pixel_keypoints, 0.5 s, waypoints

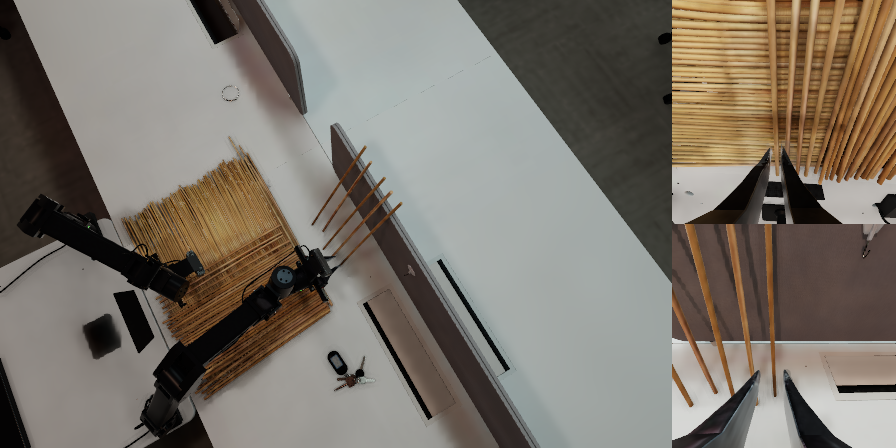R -6 108 1187, 82 -36 44, 49 84 -23, 25. L -465 173 1253, 0 23 97, 54 82 -19, 12. Camera 1303, -1 -24 -97

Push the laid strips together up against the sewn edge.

R461584500493545501503570499 L354550515369567514364553514
